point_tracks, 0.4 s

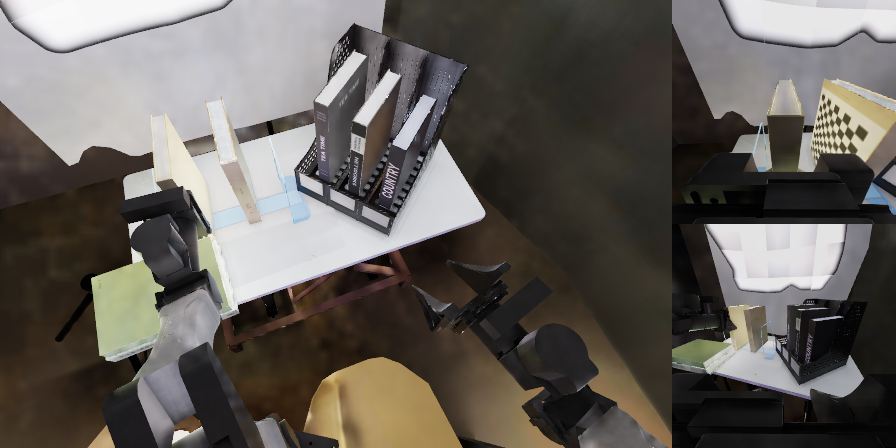R 165 92 600, -57 -70 43, 82 -52 25, 74. L -291 -35 701, -29 -76 58, 96 -26 13, 24. Camera 744, 0 -44 -90
0: (489.4, 339.1, 0.548)
1: (413.4, 295.1, 0.589)
2: (455.6, 263.8, 0.612)
10: (189.7, 256.3, 0.631)
11: (198.1, 203.2, 0.704)
12: (175.1, 209.1, 0.698)

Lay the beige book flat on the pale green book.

0: (489.4, 339.1, 0.548)
1: (413.4, 295.1, 0.588)
2: (455.6, 263.8, 0.612)
10: (189.2, 256.0, 0.629)
11: (191.4, 203.7, 0.698)
12: (181.0, 206.3, 0.696)
